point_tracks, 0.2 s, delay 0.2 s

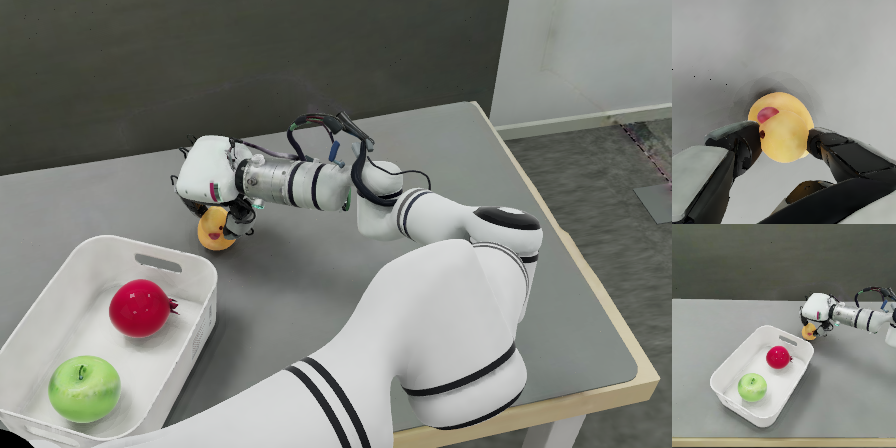R -175 -3 1126, -15 45 88, -85 -51 11, 28, tips 21 43 156, 19 96 163, 3 66 88, -17 69 82, -36 70 77. Camera 849, 0 -70 -72
0: (217.3, 180.2, 1.020)
1: (229.6, 230.1, 1.123)
2: (201.7, 213.2, 1.128)
3: (0.021, 0.043, 0.156)
4: (0.019, 0.096, 0.163)
5: (0.003, 0.066, 0.088)
6: (-0.017, 0.069, 0.082)
7: (-0.036, 0.070, 0.077)

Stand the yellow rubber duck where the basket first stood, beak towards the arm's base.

0: (217.1, 181.4, 1.021)
1: (239.9, 237.0, 1.123)
2: (190.8, 207.8, 1.131)
